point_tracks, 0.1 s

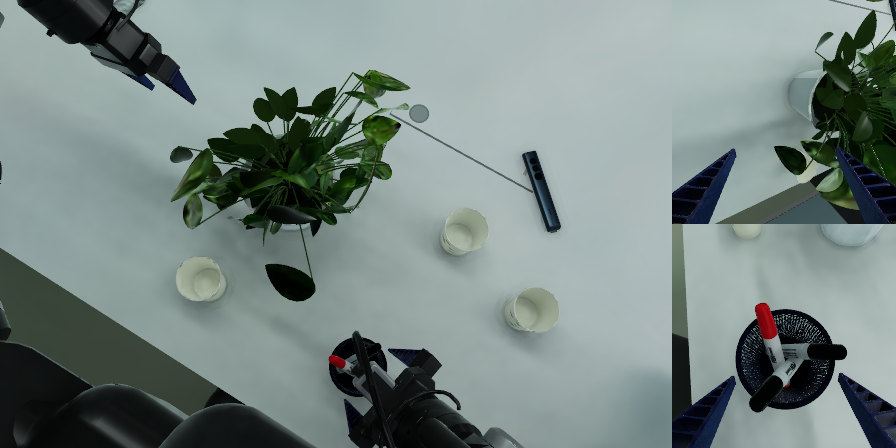R 54 241 909, -45 -22 86, 67 -72 17, 103. L -247 -199 860, 45 36 82, 76 33 -57, 103. Camera 1032, 0 -23 -97
0: (414.0, 416.3, 0.805)
1: (344.0, 407.6, 0.898)
2: (396.0, 347.9, 0.919)
10: (107.3, 40.4, 0.762)
11: (195.3, 98.9, 0.826)
12: (146.3, 82.6, 0.895)

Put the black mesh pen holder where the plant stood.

0: (424.6, 423.5, 0.782)
1: (351.4, 413.4, 0.874)
2: (404.6, 351.6, 0.895)
10: (107.2, 40.3, 0.762)
11: (195.3, 98.9, 0.825)
12: (146.0, 82.4, 0.895)
